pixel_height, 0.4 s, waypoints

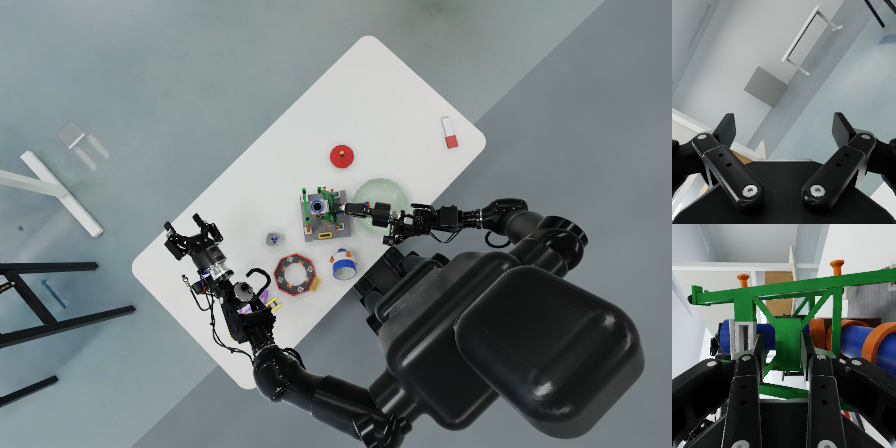R -7 1043 156, -98 6 17, 6 100 1, 31. L -426 910 107, -60 0 80, 45 83 34, 88. Camera 1173, -1 99 10, 100 1 0

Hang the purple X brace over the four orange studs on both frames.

R336209131504507475500
